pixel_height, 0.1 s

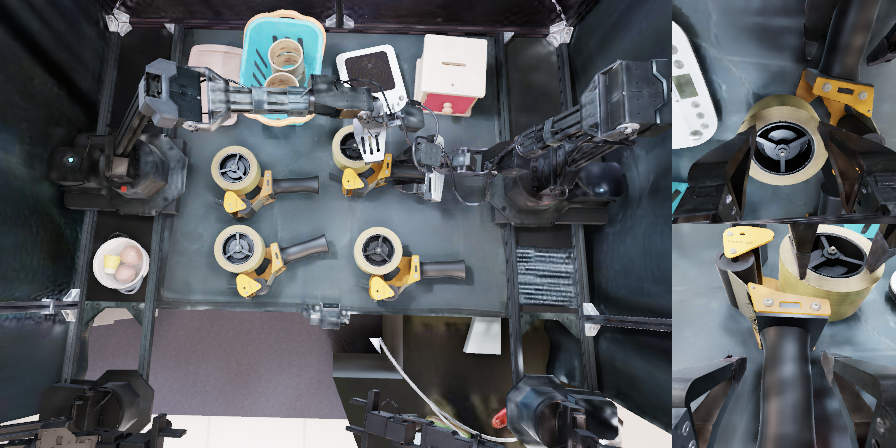R 159 928 299, -79 60 10, 8 -5 100, 64. L 81 891 354, 16 99 1, 12 0 -99, 64. Camera 959, 0 98 18, 100 0 0

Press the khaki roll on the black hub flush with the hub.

R399173031500500500501 L368145057500499500501
